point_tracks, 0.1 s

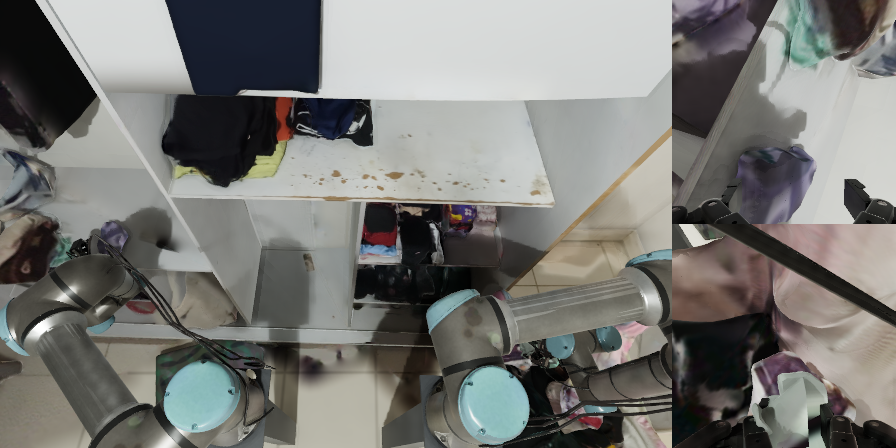R 667 434 1365, -30 38 88, 38 -79 48, 44. L -852 91 1406, -20 -44 88, -37 -79 -48, 88. Camera 842, 0 -51 -86
0: (555.7, 345.4, 1.260)
1: (527.2, 358.1, 1.350)
2: (529.9, 340.8, 1.380)
10: (85.3, 267.6, 1.301)
11: (87.1, 237.9, 1.380)
12: (107.2, 260.8, 1.432)

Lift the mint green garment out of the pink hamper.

0: (557.4, 345.4, 1.255)
1: (529.6, 352.6, 1.354)
2: (530.6, 346.1, 1.366)
10: (84.7, 268.8, 1.297)
11: (86.6, 238.8, 1.376)
12: (106.7, 261.8, 1.428)
